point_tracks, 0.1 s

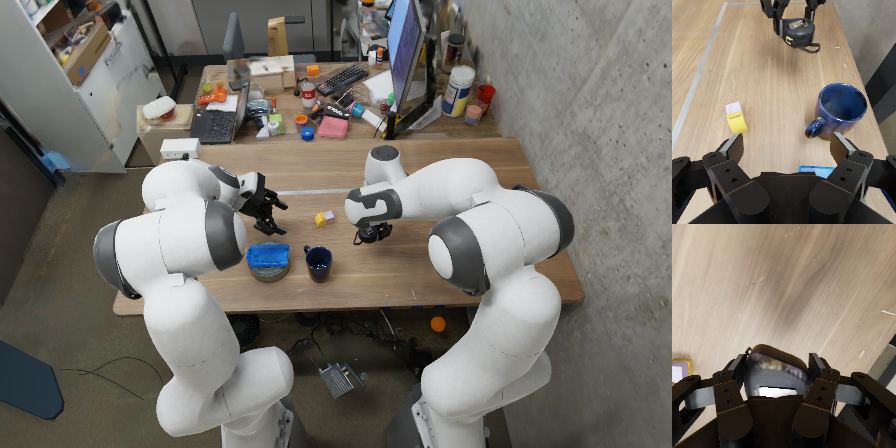R 119 14 1224, 0 57 82, 48 72 -50, 60. L -157 -14 1200, 71 38 59, 4 82 -57, 85. Camera 1152, -1 -57 -82
0: (377.4, 204.9, 1.126)
1: (367.5, 219.5, 1.244)
2: (381.1, 238.0, 1.204)
10: (251.4, 203.3, 1.130)
11: (283.9, 233.8, 1.170)
12: (285.2, 205.8, 1.230)

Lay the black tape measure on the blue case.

0: (368.4, 204.0, 1.114)
1: (363.6, 223.2, 1.223)
2: (368.6, 233.1, 1.202)
10: (261.5, 205.1, 1.118)
11: (294.2, 235.7, 1.158)
12: (294.8, 207.3, 1.218)
